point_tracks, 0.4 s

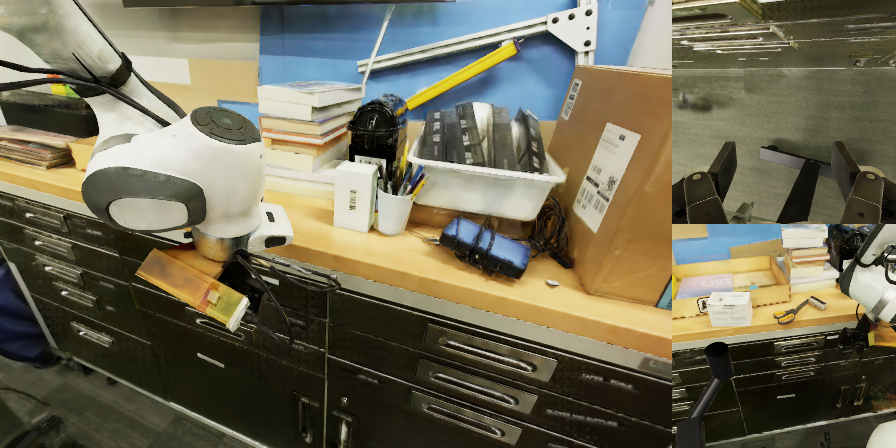R -190 136 574, -23 70 68, 89 43 -15, 71. Camera 329, 3 -88 -47
0: (226.8, 259.4, 0.492)
1: (204.8, 290.4, 0.580)
2: (249.0, 315.1, 0.567)

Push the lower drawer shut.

0: (212.3, 256.9, 0.472)
1: (187.8, 290.2, 0.559)
2: (241.4, 320.5, 0.540)
